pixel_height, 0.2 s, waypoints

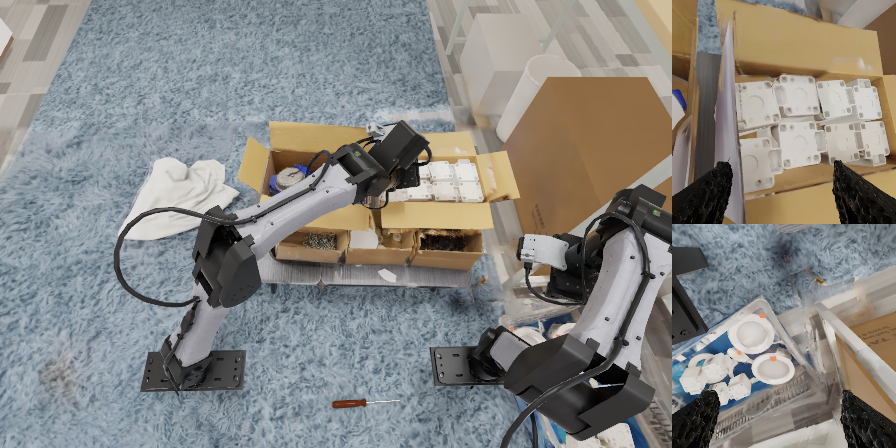R 435 667 240, 5 100 7, 32 -8 94, 73. L 147 649 473, 36 73 58, 92 -39 -9, 61. Camera 845, 2 88 47, 100 -2 0

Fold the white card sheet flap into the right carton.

R533261195502470498500 L412180178492506492499
